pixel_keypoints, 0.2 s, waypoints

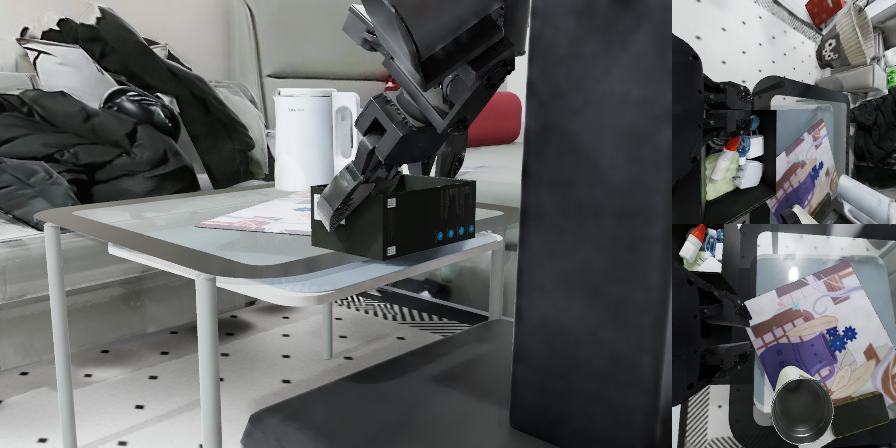R 144 -67 1011, -19 95 23, 71 -3 70, 29. L 6 -9 760, -46 64 61, 72 -13 68, 2. Camera 198, 0 -98 -18

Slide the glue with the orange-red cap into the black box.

R612315500583433498605434501 L514372565472477557461479562
